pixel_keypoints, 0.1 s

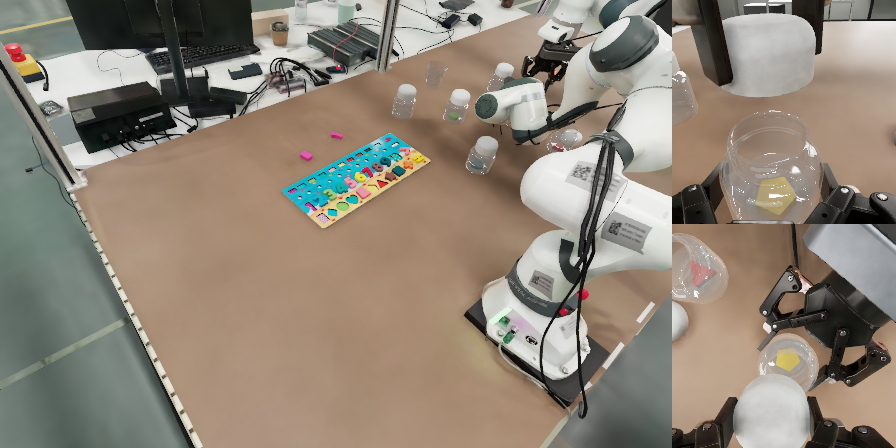R 667 -457 1319, -7 66 75, -99 -14 3, 62. L 646 -386 1382, 64 -15 76, 67 59 -45, 77. Camera 775, 8 -65 -75

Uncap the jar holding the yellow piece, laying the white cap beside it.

R721240510709295509697291510 L672334500689344507675332494
